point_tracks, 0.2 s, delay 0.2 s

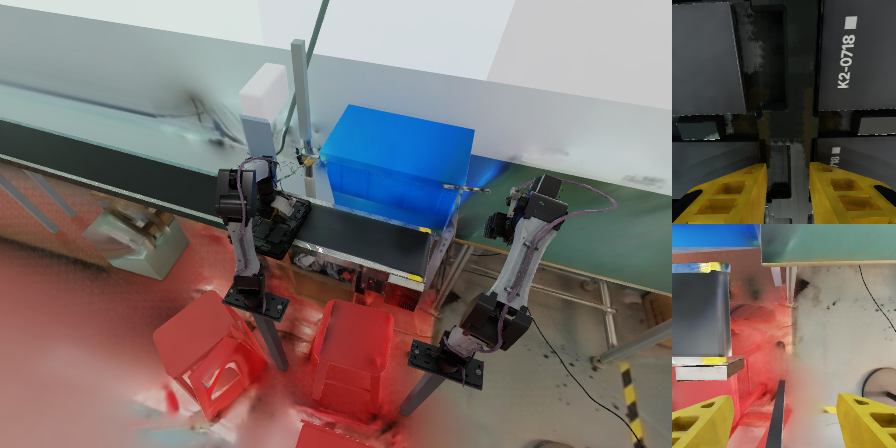R 450 32 891, 13 23 97, 95 25 -19, 58. L -246 -35 1259, -1 63 77, -36 72 -59, 24. Camera 1023, 0 -62 -78
0: (521.7, 226.1, 0.775)
1: (488.3, 232.2, 0.898)
2: (518.6, 239.7, 0.883)
10: (266.3, 192.5, 1.166)
11: (268.4, 218.8, 1.246)
12: (273.8, 210.7, 1.272)

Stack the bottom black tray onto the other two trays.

0: (521.7, 226.0, 0.775)
1: (488.3, 232.1, 0.898)
2: (518.7, 239.6, 0.883)
10: (267.0, 194.2, 1.176)
11: (270.5, 218.0, 1.263)
12: (272.9, 214.3, 1.275)
